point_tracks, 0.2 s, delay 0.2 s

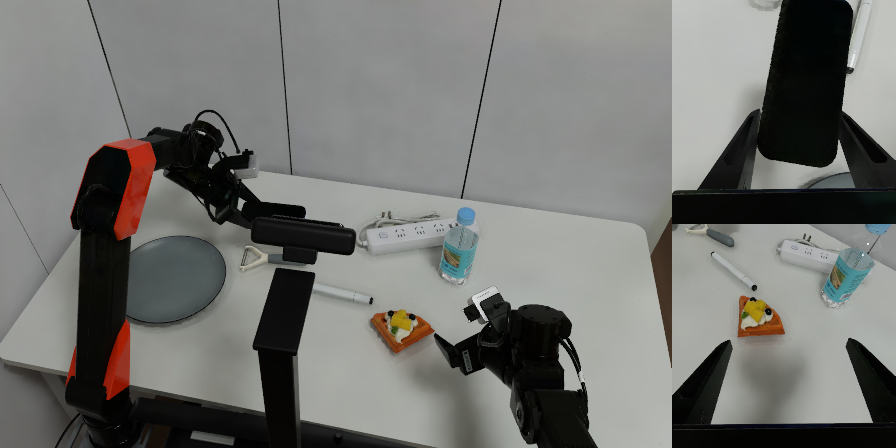R 205 163 956, -35 -29 89, 90 -38 22, 94. L -159 -17 1196, 72 48 49, 1 71 -71, 61. Camera 945, -1 -71 -71
0: (512.8, 365.3, 0.849)
1: (435.4, 343.1, 0.943)
2: (496.8, 312.5, 0.969)
10: (204.5, 184.1, 1.137)
11: (253.3, 230.1, 1.167)
12: (256.8, 201.6, 1.224)

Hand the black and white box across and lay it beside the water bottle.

0: (500.6, 333.1, 0.869)
1: (420.7, 331.7, 0.952)
2: (472.0, 292.0, 0.993)
10: (220.2, 198.4, 1.100)
11: (270.5, 238.5, 1.144)
12: (272.4, 223.3, 1.172)
